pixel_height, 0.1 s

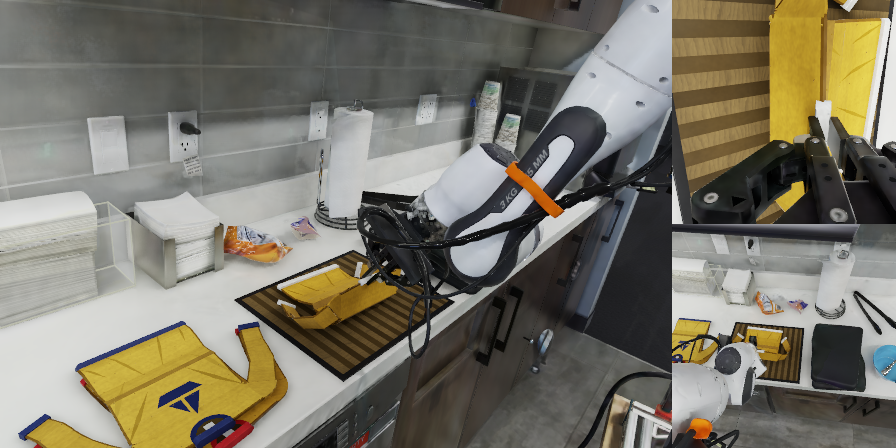R 115 442 761, -42 85 33, -60 -53 60, 11. Camera 538, 4 41 91, 99 -11 0

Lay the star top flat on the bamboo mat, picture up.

R386302060499499494489
